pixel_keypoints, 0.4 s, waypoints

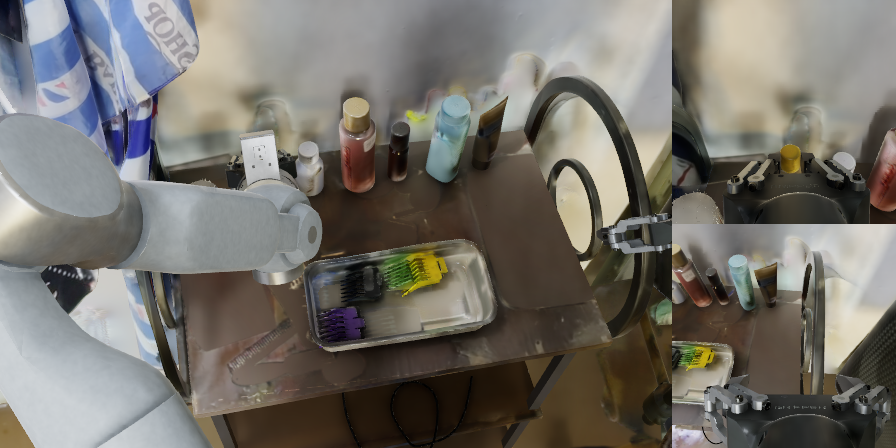R 360 0 874, -14 -2 99, 97 -20 13, 102. L -114 -108 1061, -15 -39 91, 98 -15 10, 23. Camera 957, 0 -55 -84

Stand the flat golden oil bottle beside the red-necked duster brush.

L444475470442427473419434472
